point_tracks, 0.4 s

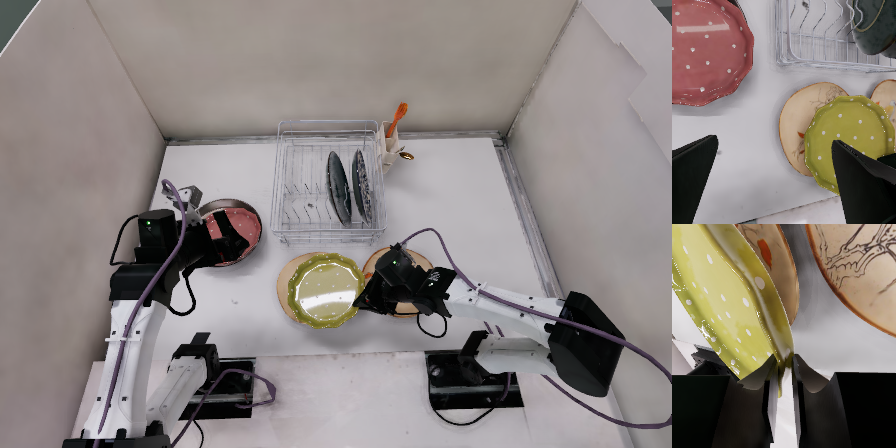R 58 188 917, -49 15 86, 76 55 34, 11. L -240 46 832, 29 -32 90, 92 -17 -36, 90. Camera 968, -1 -52 -86
0: (391.3, 303.8, 0.814)
1: (355.5, 299.4, 0.912)
2: (365.2, 305.7, 0.922)
10: (190.6, 268.5, 0.723)
11: (246.9, 241.2, 0.812)
12: (205.4, 248.9, 0.851)

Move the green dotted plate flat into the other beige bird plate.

0: (448.3, 310.9, 0.762)
1: (395.1, 302.8, 0.837)
2: (399.5, 306.7, 0.849)
10: (190.6, 268.4, 0.723)
11: (246.9, 241.1, 0.812)
12: (205.5, 248.8, 0.851)
